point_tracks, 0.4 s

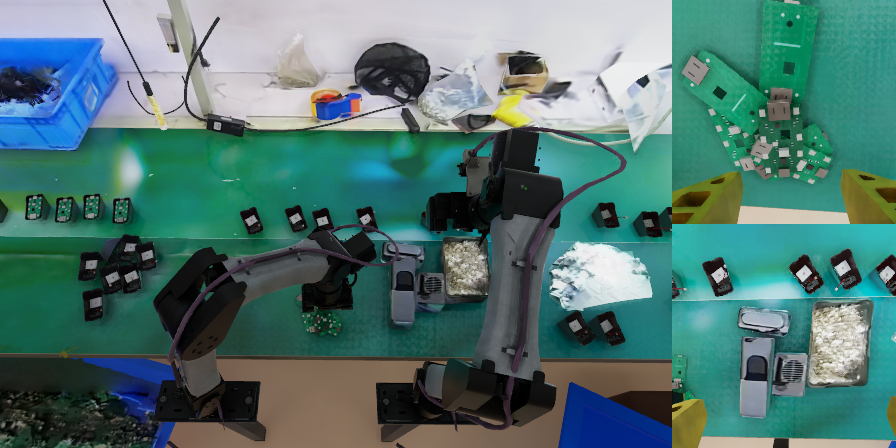R 235 -12 732, -3 9 100, 100 0 3, 94. L -21 185 898, -3 54 84, 100 -5 8, 52. Camera 918, 1 -54 -84
0: (491.0, 209.2, 0.612)
1: (432.9, 217.5, 0.730)
2: (494.5, 217.7, 0.734)
10: (327.6, 283.9, 0.798)
11: (342.6, 305.0, 0.901)
12: (310.7, 307.2, 0.896)

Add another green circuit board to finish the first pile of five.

10: (326.1, 286.5, 0.802)
11: (340.0, 307.6, 0.905)
12: (308.4, 310.3, 0.897)
